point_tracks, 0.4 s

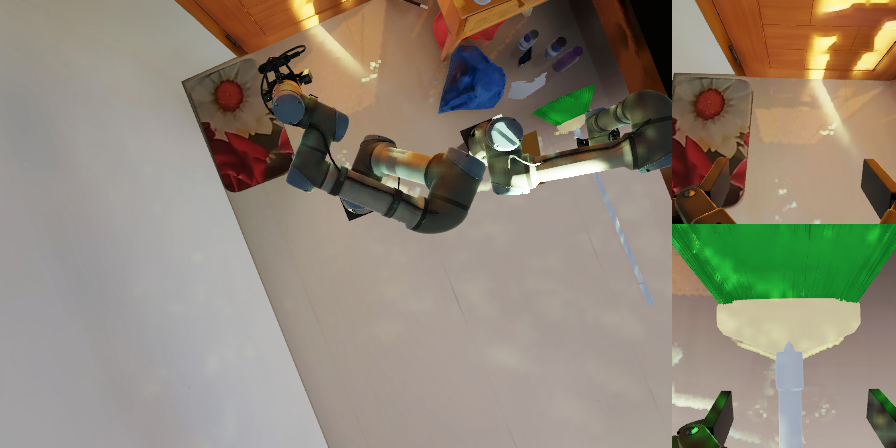R 1098 -388 1948, -9 -43 90, 91 -40 -10, 88. L -146 -425 1314, -11 -50 86, 92 -38 -10, 87. Camera 2140, -9 4 -100
0: (604.6, 142.3, 1.839)
1: (575.3, 140.3, 1.953)
2: (599.1, 129.9, 1.942)
10: (287.1, 89.8, 1.211)
11: (302.9, 72.4, 1.309)
12: (269.8, 87.4, 1.319)

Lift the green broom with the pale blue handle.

0: (602.9, 142.7, 1.846)
1: (573.9, 140.7, 1.960)
2: (597.6, 130.4, 1.949)
